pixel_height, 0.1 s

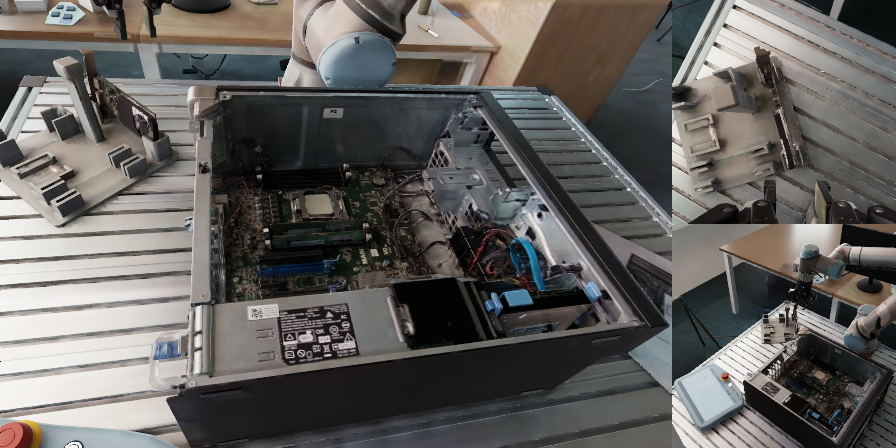R -238 273 566, -10 100 -2, 79 9 60, 32. Camera 493, 10 75 66, 99 -13 0

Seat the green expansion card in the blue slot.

R120041183501469502500
